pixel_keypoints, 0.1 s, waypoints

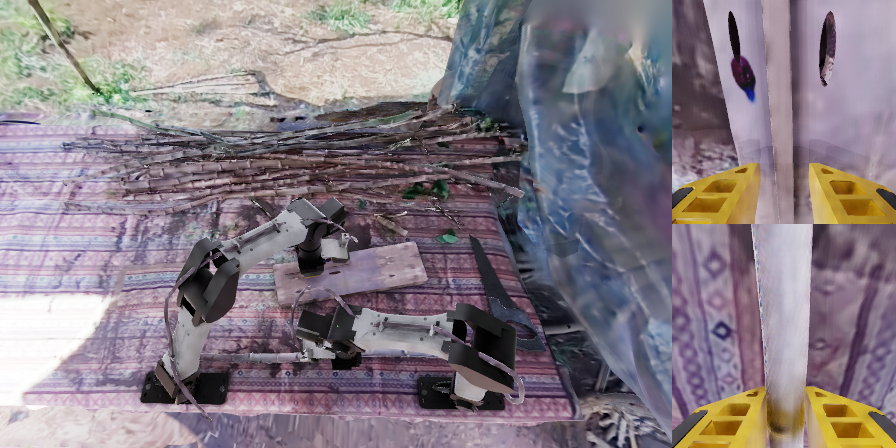R 23 316 885, 1 51 86, -5 -86 51, 18. L -66 111 983, -2 51 86, 16 85 -50, 26. Camera 957, 1 -51 -86

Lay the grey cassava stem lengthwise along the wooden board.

R511644486510673491509657484 L459524462463571463461543468
